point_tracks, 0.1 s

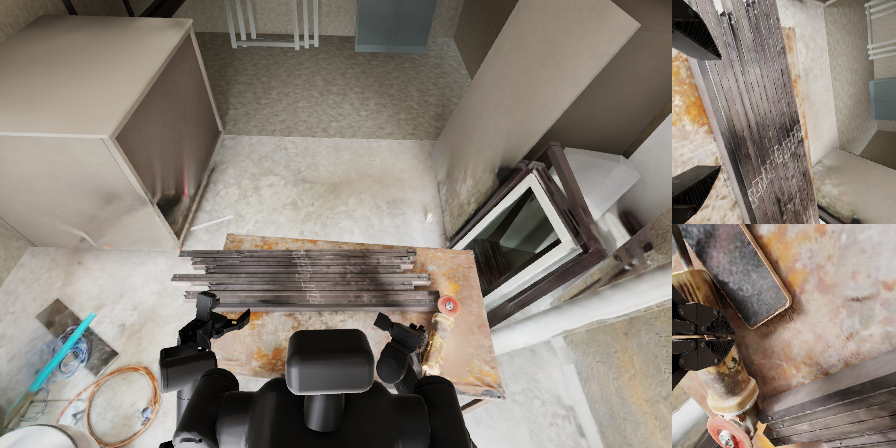R 310 409 1167, 41 36 84, 46 -88 15, 5. L -334 270 1101, 27 -23 94, 95 25 -21, 108. Camera 1231, 2 -62 -79
0: (416.2, 336.1, 1.066)
1: (421.5, 341.8, 1.165)
2: (424.4, 335.3, 1.169)
10: (214.9, 322.4, 0.988)
11: (253.8, 310.0, 1.087)
12: (220.3, 298.7, 1.114)

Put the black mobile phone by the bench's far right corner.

0: (416.5, 336.8, 1.073)
1: (421.8, 342.5, 1.171)
2: (424.7, 336.1, 1.175)
